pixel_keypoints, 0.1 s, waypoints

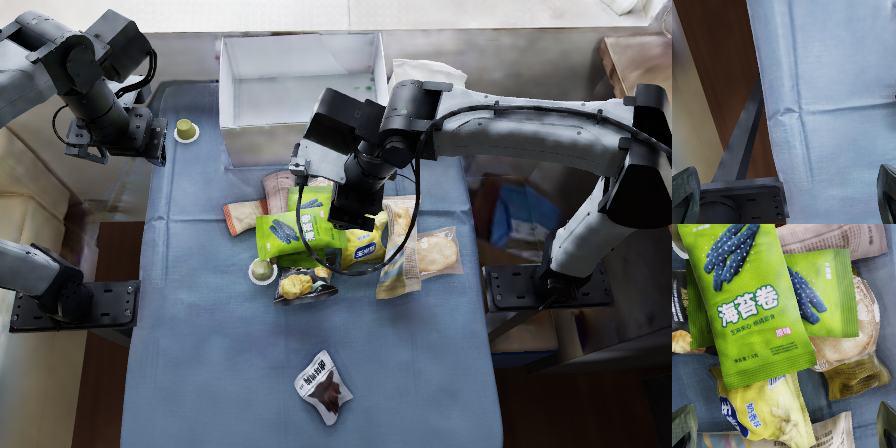R 12 -40 793, -29 32 90, 14 -92 38, 89. L -316 -103 804, 0 39 92, 100 6 -2, 89. Camera 860, 0 -38 -92

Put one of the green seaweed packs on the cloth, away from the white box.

R515417493485514495495421492 L266334501331405501265399500
